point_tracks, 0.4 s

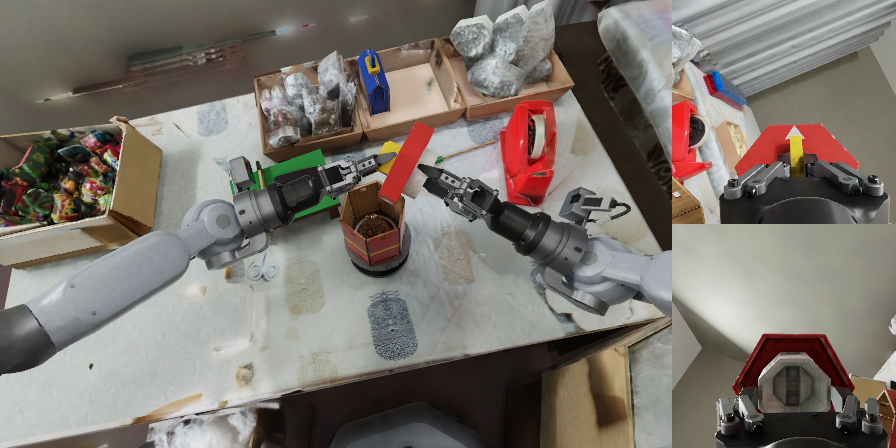R 128 -76 633, -86 -50 13, 10 8 99, 73. L 82 -102 638, 92 -38 -4, -8 -8 -99, 12. Camera 851, -14 -43 -89
0: (493.2, 212.5, 0.617)
1: (424.1, 166.7, 0.587)
2: (418.2, 179.2, 0.679)
10: (317.4, 187.8, 0.643)
11: (390.5, 154.6, 0.622)
12: (389.5, 159.5, 0.654)

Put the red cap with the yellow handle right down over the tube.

0: (493.3, 212.2, 0.617)
1: (424.9, 165.0, 0.578)
2: (418.0, 179.5, 0.687)
10: (317.8, 188.2, 0.643)
11: (390.8, 155.9, 0.627)
12: (390.2, 159.0, 0.647)
